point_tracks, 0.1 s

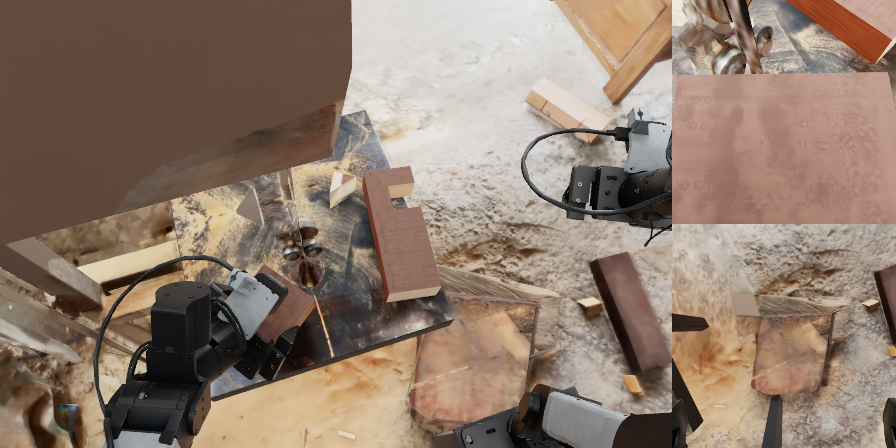R 371 -29 656, 4 4 100, 99 12 -5, 98. L -100 129 684, 41 -22 88, 81 53 -24, 91. Camera 812, 0 -44 -90
0: (659.1, 194.5, 0.536)
1: (560.8, 198.0, 0.659)
2: (647.4, 208.3, 0.653)
10: (213.5, 351.7, 0.578)
11: (296.9, 336.2, 0.671)
12: (237.4, 291.7, 0.698)

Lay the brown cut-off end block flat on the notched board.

0: (659.1, 194.6, 0.536)
1: (560.7, 197.9, 0.659)
2: (647.6, 208.4, 0.653)
10: (270.1, 368.6, 0.553)
11: (335.7, 331.3, 0.655)
12: (273.6, 307.3, 0.671)
